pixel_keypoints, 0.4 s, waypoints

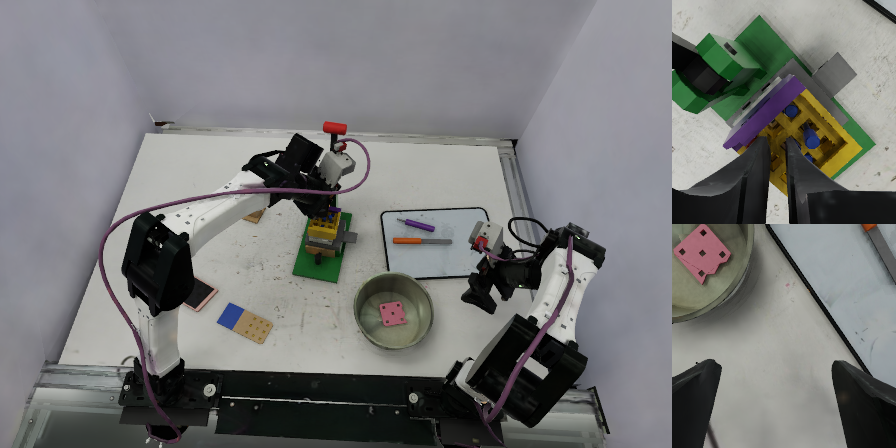R 292 120 853, -62 4 78, 53 -72 45, 76. L -31 -34 961, 50 13 86, 58 68 -44, 10. Camera 935, 1 -54 -84

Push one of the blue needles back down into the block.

R693591499627614498646558501 L456460448491480458477464462
